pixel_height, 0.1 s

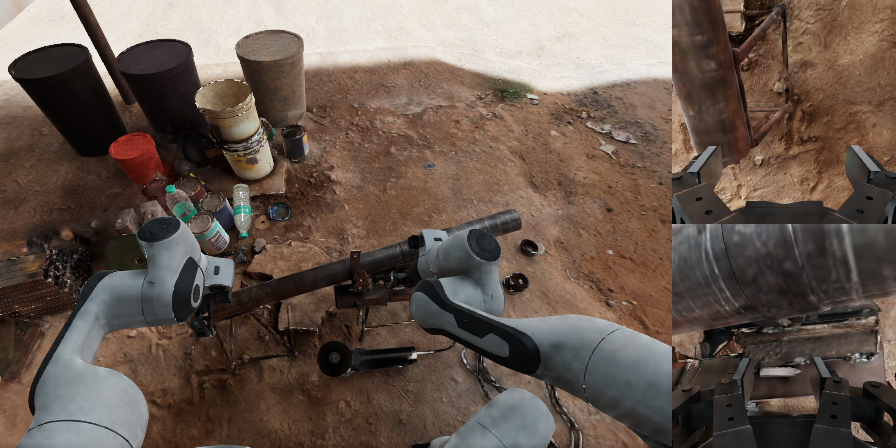R 155 842 482, -31 91 28, 95 29 13, 41. L -315 792 376, -2 100 0, 10 0 -100, 85. Camera 1098, -2 77 63, 100 3 0

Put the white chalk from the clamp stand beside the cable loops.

R402283252500500501501
